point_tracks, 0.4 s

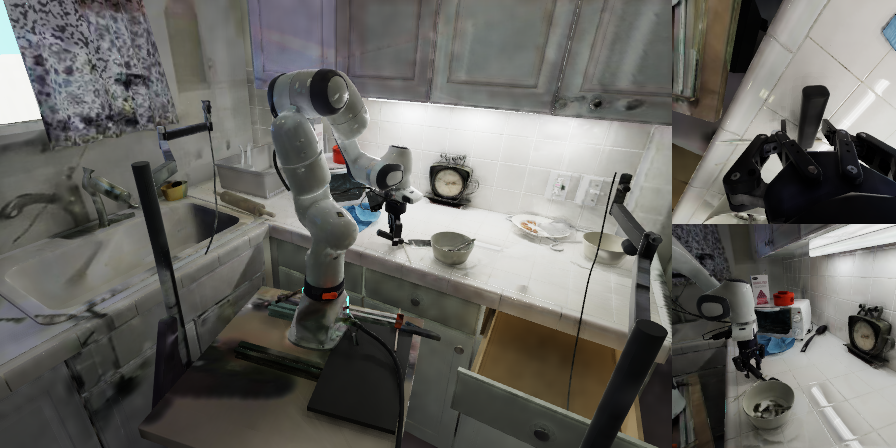R 210 57 1361, 1 89 45, -5 -45 89, 56. Camera 676, 0 -90 -44
0: (395.4, 209.5, 1.307)
1: (395.4, 244.6, 1.327)
2: (391.6, 234.6, 1.394)

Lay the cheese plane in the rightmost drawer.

0: (396.0, 210.6, 1.312)
1: (395.4, 245.3, 1.333)
2: (391.9, 235.8, 1.397)
